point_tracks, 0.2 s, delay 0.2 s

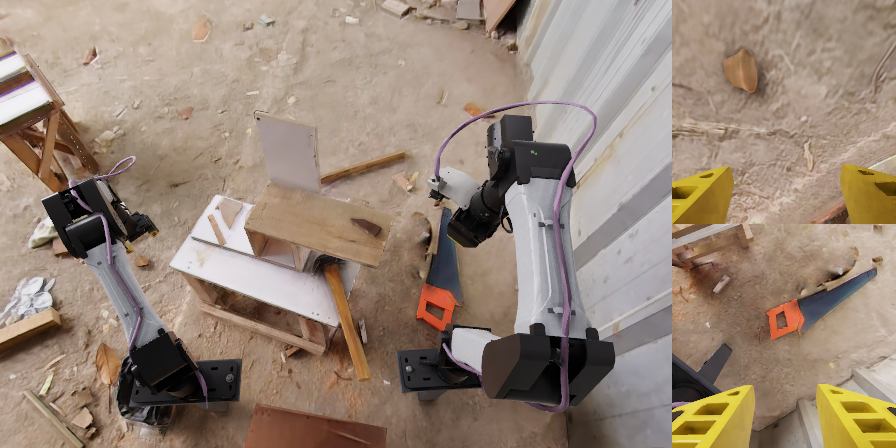R 235 3 731, -8 32 94, 62 -72 30, 35. L -559 50 1157, 4 48 88, 75 -60 29, 61. Camera 1132, 0 -53 -85
0: (495.7, 201.2, 0.618)
1: (457.2, 236.9, 0.723)
2: (473.3, 214.9, 0.740)
10: (120.2, 221.4, 1.052)
11: (153.8, 233.0, 1.169)
12: (128.9, 250.1, 1.146)

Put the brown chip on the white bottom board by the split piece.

0: (495.7, 201.3, 0.618)
1: (457.2, 236.8, 0.723)
2: (473.1, 214.9, 0.739)
10: (123.2, 240.1, 1.132)
11: (149.3, 248.2, 1.254)
12: (127.6, 266.6, 1.221)
